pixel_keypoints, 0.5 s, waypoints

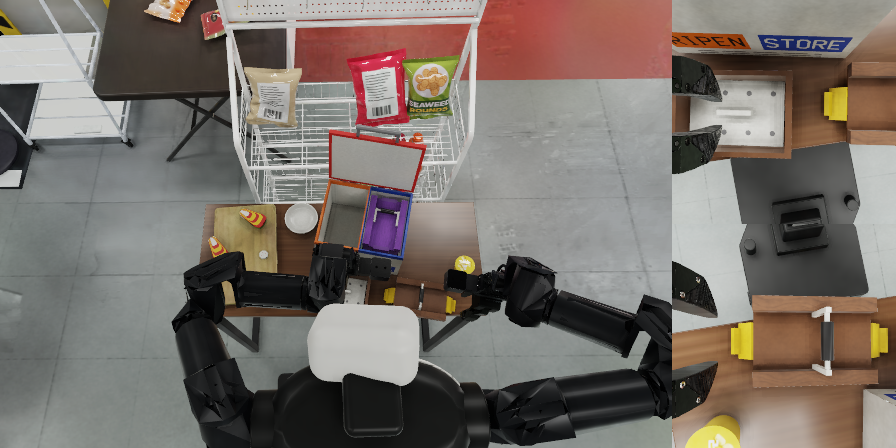R 350 221 1290, -16 34 93, 16 -92 37, 47. L 14 170 1277, 7 39 92, -15 91 -38, 27. Camera 1347, -1 -38 -93

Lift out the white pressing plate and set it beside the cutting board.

R646607500625640499627600501 L504580533505612530508584532
